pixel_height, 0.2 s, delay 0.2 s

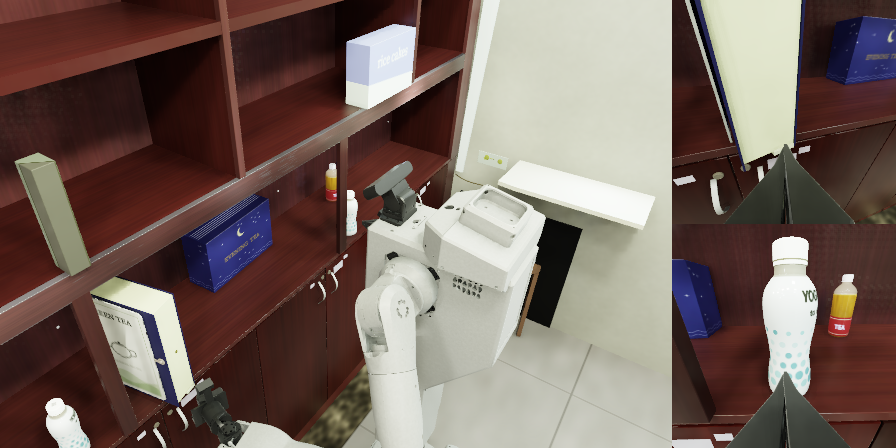R 121 1208 1771, -80 0 60, 60 0 80, 0. L -402 1229 941, -61 9 79, 79 -1 62, 0. Base. Camera 1292, 0 56 83, 100 0 0

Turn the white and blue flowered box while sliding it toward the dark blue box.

R365223084 L184406055498502499500 B500500500
